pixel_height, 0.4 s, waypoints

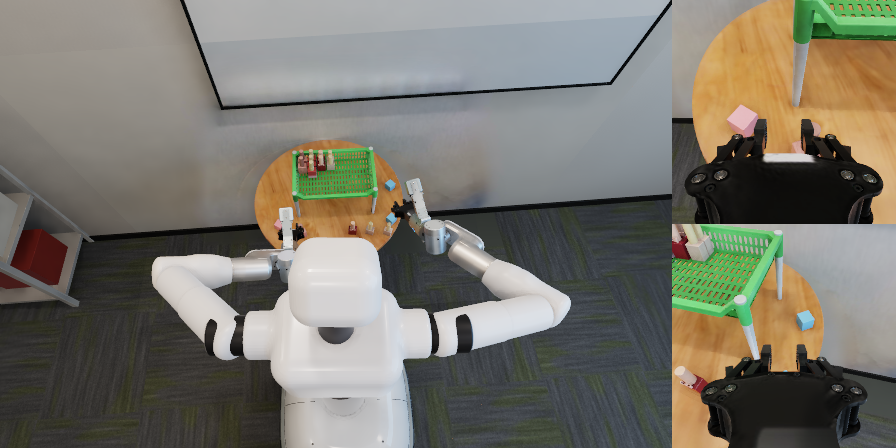R 199 1155 703, -24 56 79, 96 0 29, 23. L -180 1227 655, -7 56 83, 100 0 8, 28. Camera 1340, -2 88 48, 100 2 0

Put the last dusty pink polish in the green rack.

R401204185500500500501 L293230102500498500501
